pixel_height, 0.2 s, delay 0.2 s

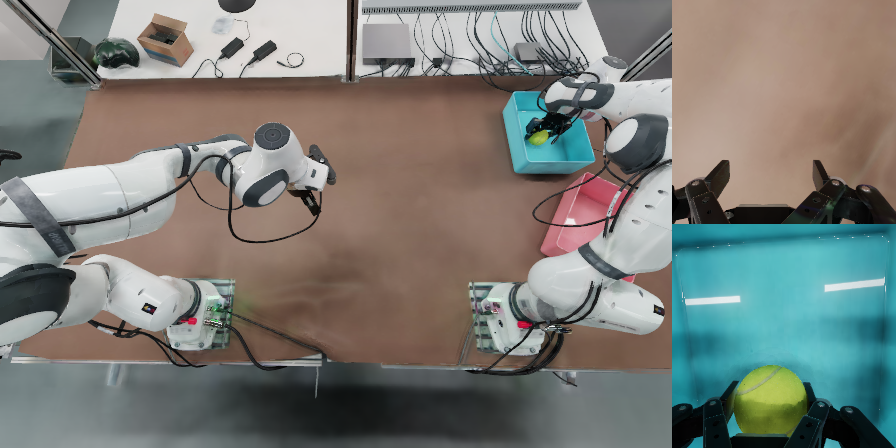R 786 1007 712, -3 100 -3, 100 3 -8, 66. L -103 823 367, 11 99 6, 50 0 -86, 84. Camera 1035, -2 94 33, 100 2 0

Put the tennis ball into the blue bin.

R539136029503501497460 L309200212500500500501
